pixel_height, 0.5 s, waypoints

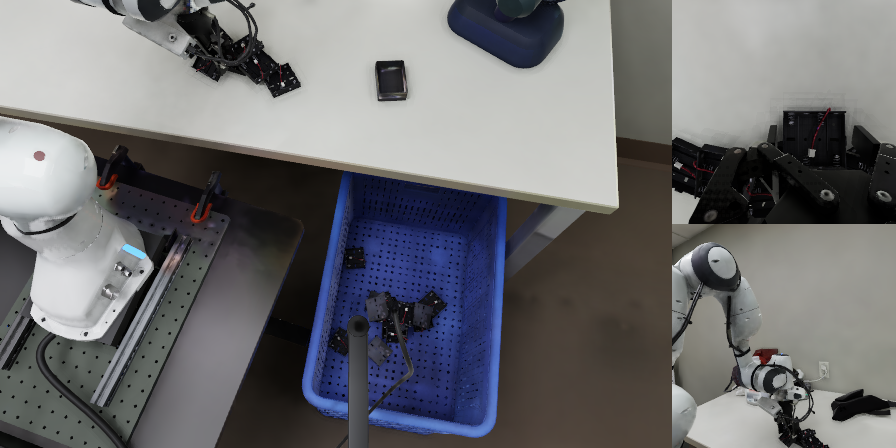R -267 808 700, 1 100 0, -84 1 55, 79. Camera 831, 0 92 39, 100 0 0

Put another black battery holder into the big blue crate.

R208063022500499500499
